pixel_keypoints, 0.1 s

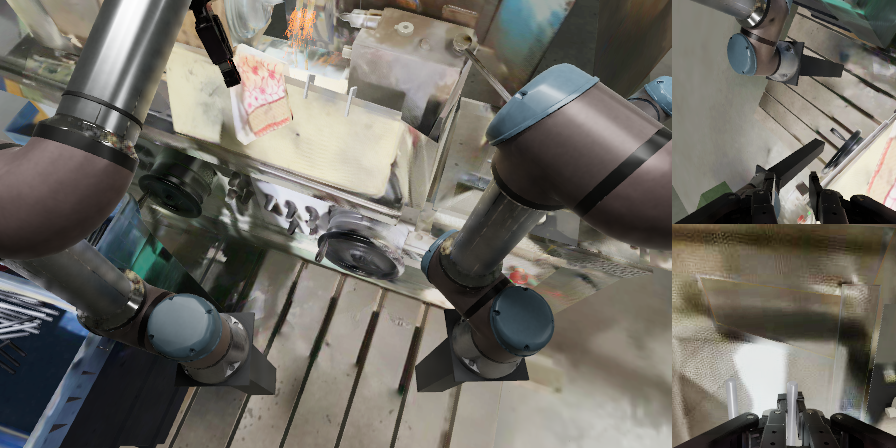R 527 -121 1024, -26 36 90, -33 84 -43, 10. L -176 -248 697, 31 83 47, -14 -45 88, 33. Camera 998, -1 -46 -89

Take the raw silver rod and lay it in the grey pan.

R748390502710423500709432504 L362165502396275506394282500
